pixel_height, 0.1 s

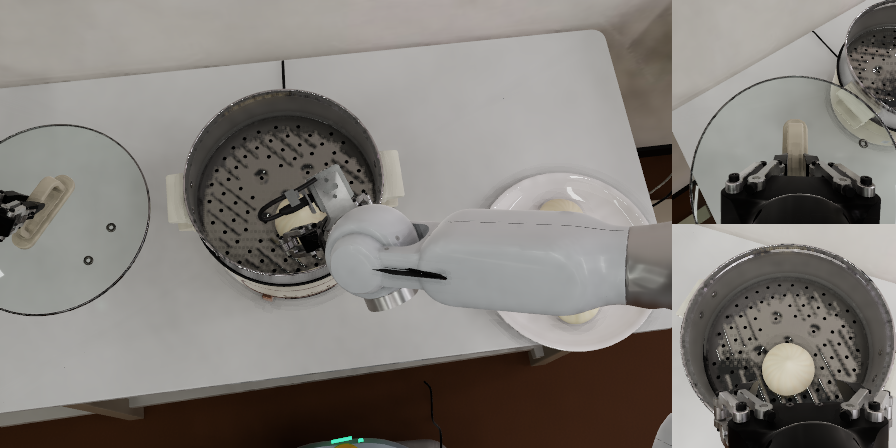R -25 991 329, -22 89 41, 88 0 48, 90. L -407 933 333, 23 89 40, 87 0 -50, 18. Camera 1241, 0 95 31, 100 0 0

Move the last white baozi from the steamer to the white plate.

R313223234500500500501 L034203308500500500482
